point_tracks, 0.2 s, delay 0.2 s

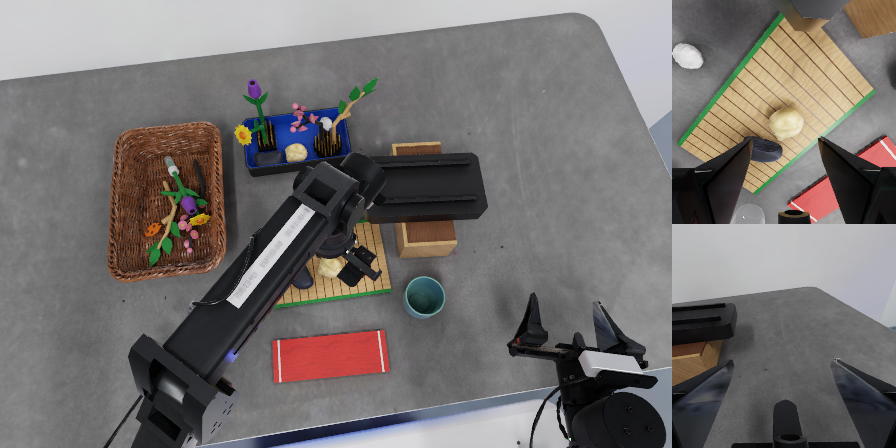R 329 115 616, 11 -82 56, 99 13 0, 88. L -11 56 702, -1 36 93, 78 59 -22, 62. Camera 743, 0 -36 -93
0: (583.7, 391.5, 0.550)
1: (528.5, 299.4, 0.616)
2: (603.0, 309.2, 0.617)
10: (329.0, 232.9, 0.590)
11: (349.1, 273.5, 0.693)
12: (310.2, 243.0, 0.711)

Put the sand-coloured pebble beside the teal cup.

10: (329.7, 242.1, 0.617)
11: (351.6, 276.6, 0.722)
12: (309.5, 253.0, 0.737)
